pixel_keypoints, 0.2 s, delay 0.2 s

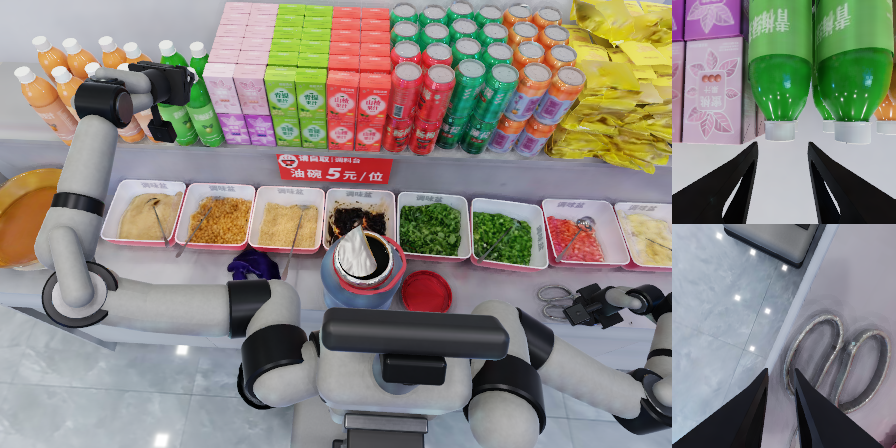R 617 242 1026, -22 55 81, -35 -82 46, 23. L -317 -301 810, 16 -50 85, -98 -16 9, 44. Camera 1042, 0 -49 -87

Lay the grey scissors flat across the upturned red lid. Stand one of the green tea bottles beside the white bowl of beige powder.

R771613512742653510730626513 L320294528336274526367280524
